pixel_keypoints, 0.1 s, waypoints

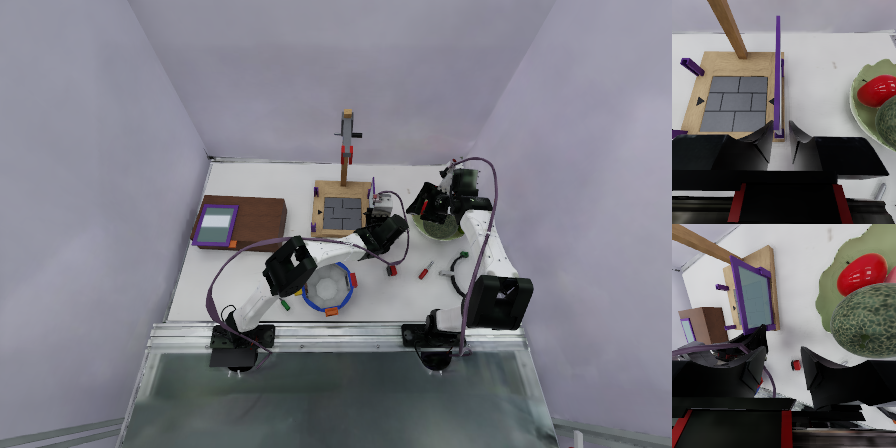R 272 -40 920, -33 -15 93, 88 32 36, 60. L 141 -18 1006, 4 -61 79, 100 3 -3, 26. Camera 973, 2 -50 -87

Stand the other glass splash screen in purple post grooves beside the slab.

R606488500571475498591489502 L533536443539503453522500449
